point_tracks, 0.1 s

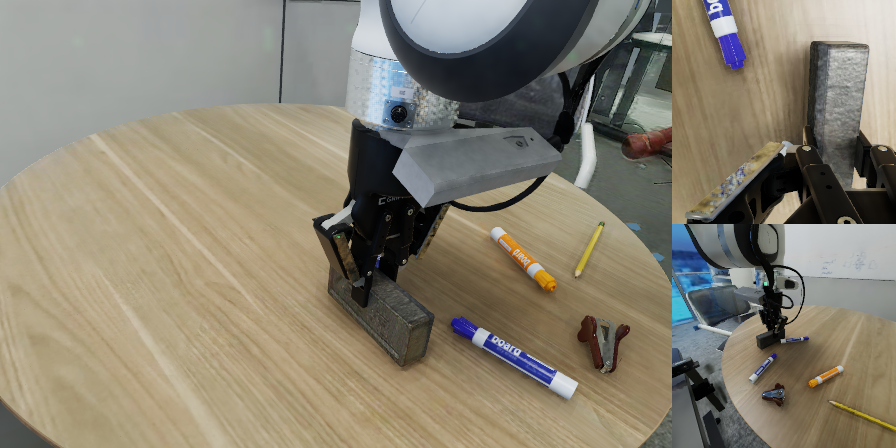R 37 62 449, -8 87 49, -82 21 -53, 29. Camera 323, 11 -85 -52
0: (391.2, 173.8, 0.390)
1: (393.0, 280.7, 0.461)
2: (353.3, 295.3, 0.436)

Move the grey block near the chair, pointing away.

0: (384.3, 163.7, 0.392)
1: (373.2, 272.9, 0.459)
2: (356.8, 278.3, 0.449)
